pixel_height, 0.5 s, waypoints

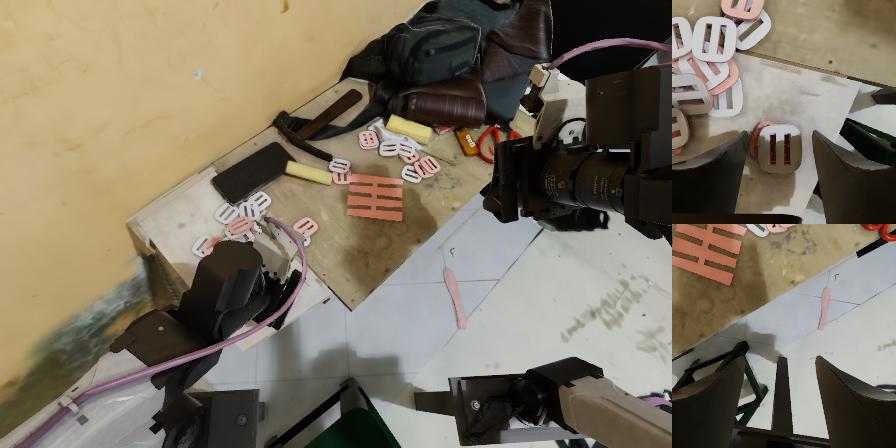R 262 420 258, -14 78 61, 97 -1 23, 61. L -82 583 170, 39 69 61, 84 0 -54, 56. Camera 619, 3 89 45, 100 -3 0

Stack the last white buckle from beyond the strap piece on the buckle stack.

R509197200500500500499 L274272106500500500509
